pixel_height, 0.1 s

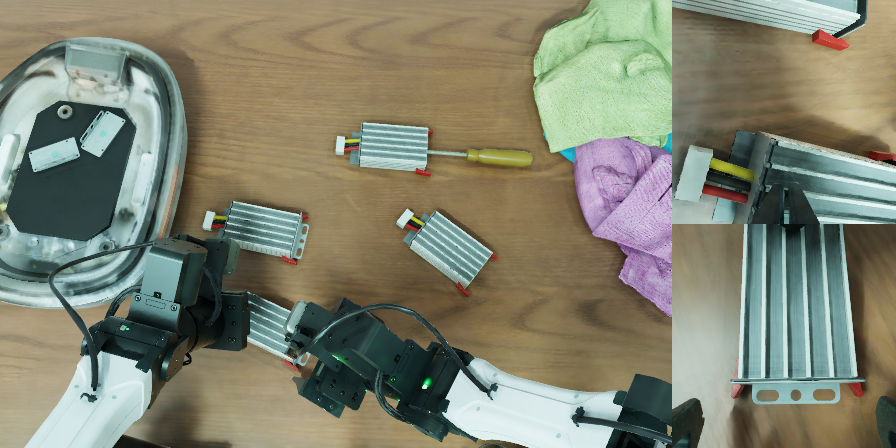R -20 872 133, -58 77 27, 43 0 90, 83. L -118 860 183, 38 86 35, 93 -36 -13, 3. Camera 906, 1 94 33, 100 -1 0

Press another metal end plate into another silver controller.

R319350037500499501501 L245306057500501497500
